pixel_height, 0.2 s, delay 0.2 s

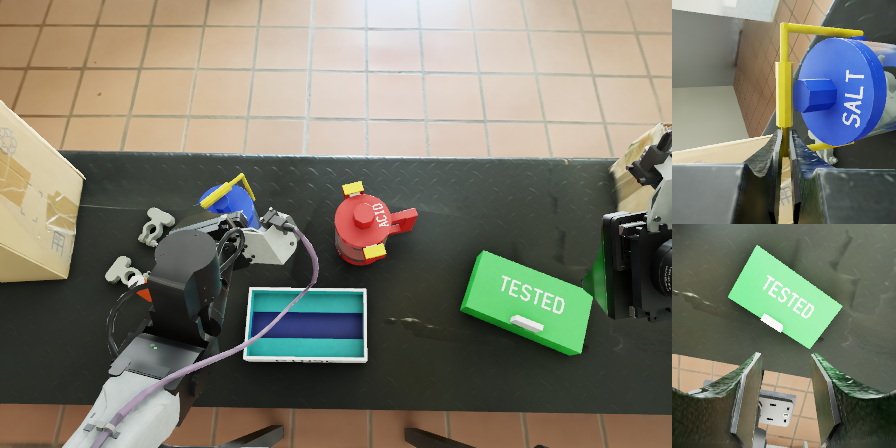R 301 467 126, -10 85 52, 98 0 19, 40. L -190 564 245, -2 40 92, 33 87 -37, 6. Camera 702, 0 93 38, 100 0 0

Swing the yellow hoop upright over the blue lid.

R610277235500500500499 L204215137500503500496
